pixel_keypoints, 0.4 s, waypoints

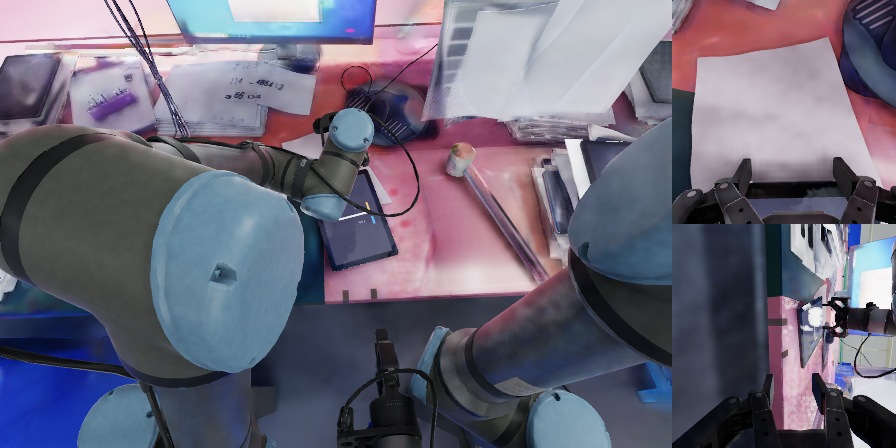R 87 227 653, -4 -63 78, -4 -77 -63, 45. L -1 -135 878, -9 6 99, 96 -25 10, 88. Camera 750, -2 -42 -91

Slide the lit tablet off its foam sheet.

R555775499542689495544664499 L509423482524432484484444486
